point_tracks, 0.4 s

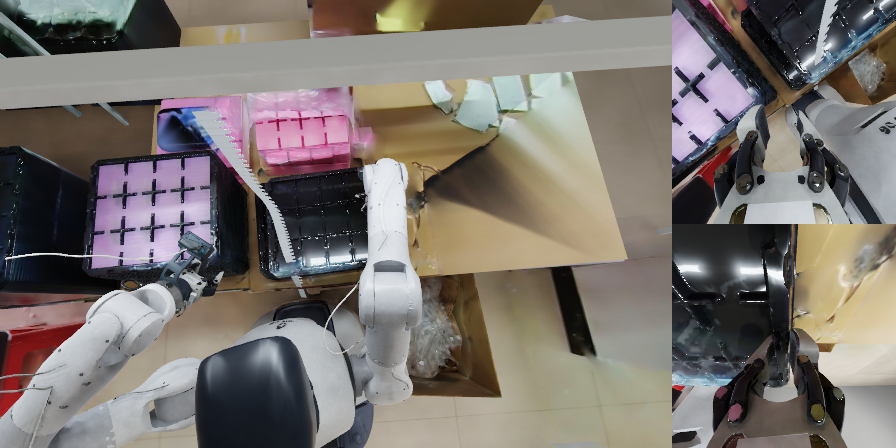R 129 -41 1006, 3 28 96, 99 -12 1, 18. L -302 115 769, 26 -23 94, 87 49 -12, 39. Camera 1145, 0 -24 -97
0: (379.6, 198.0, 0.891)
1: (369.9, 212.1, 1.006)
2: (381.5, 210.7, 1.006)
10: (178.2, 291.6, 0.657)
11: (223.8, 276.5, 0.765)
12: (204.4, 264.6, 0.773)

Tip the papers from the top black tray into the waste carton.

0: (366.3, 201.1, 0.949)
1: (357.8, 213.9, 1.063)
2: (363.7, 213.3, 1.065)
10: (178.2, 291.6, 0.657)
11: (223.9, 276.6, 0.765)
12: (204.3, 264.5, 0.773)
